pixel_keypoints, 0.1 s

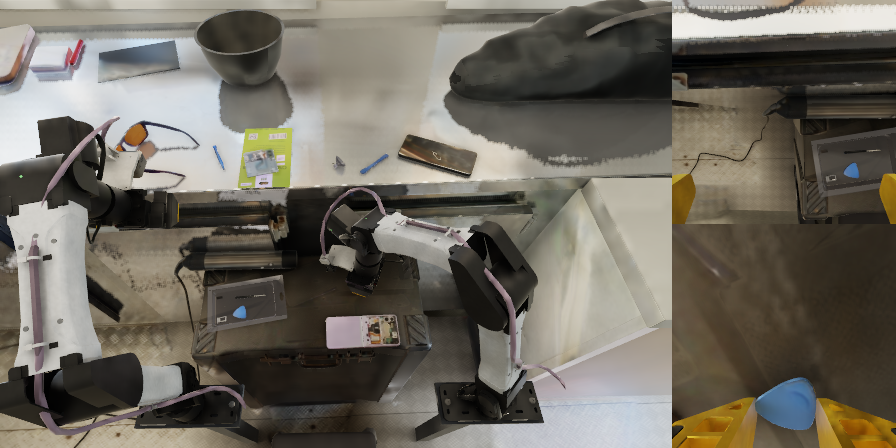R 66 140 906, -2 55 84, 34 -78 52, 29. L -356 -17 679, -3 13 99, 100 -1 3, 94. Camera 859, 1 -56 -83

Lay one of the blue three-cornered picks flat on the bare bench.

R532554519526600518530580512 L266467500
